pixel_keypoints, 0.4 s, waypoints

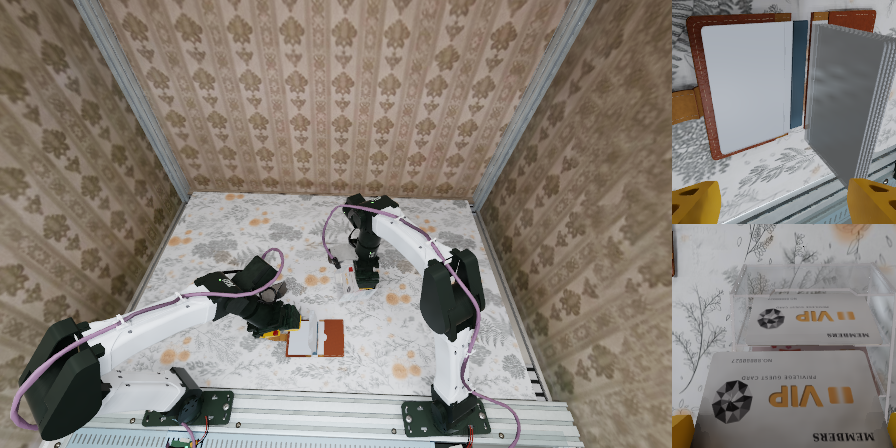R 69 131 842, -11 67 73, -12 -74 66, 84. L -126 266 748, 50 60 63, 87 -35 -36, 56. Camera 837, 1 -65 -76

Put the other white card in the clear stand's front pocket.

R527524504520585511516543501 L420622489466643491440654497
